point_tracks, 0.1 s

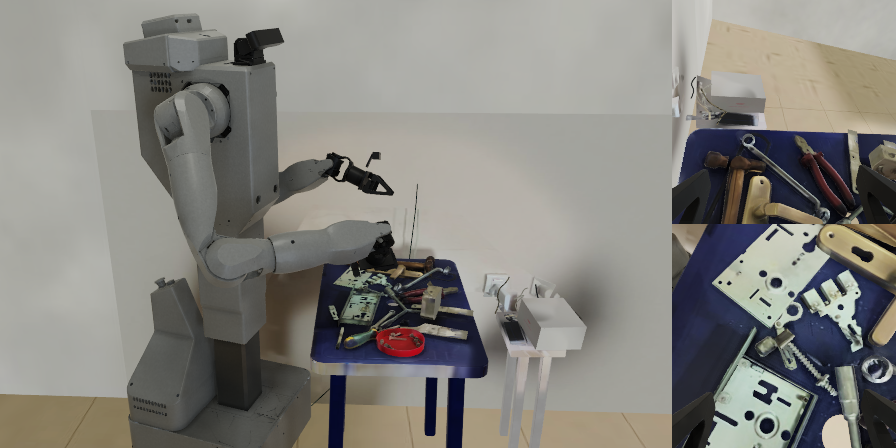R 103 142 1899, -11 51 85, 97 -15 21, 89. L 172 -105 2051, 88 44 -16, -21 5 -98, 89. Camera 882, 0 -94 -34
0: (376.4, 252.1, 1.797)
1: (352.6, 273.8, 1.888)
2: (387.1, 267.8, 1.911)
10: (356.1, 176.3, 2.070)
11: (386.6, 192.0, 1.997)
12: (390.7, 192.0, 2.104)

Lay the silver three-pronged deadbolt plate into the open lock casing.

0: (392.8, 240.2, 1.852)
1: (365.7, 269.4, 1.909)
2: (392.8, 259.1, 1.968)
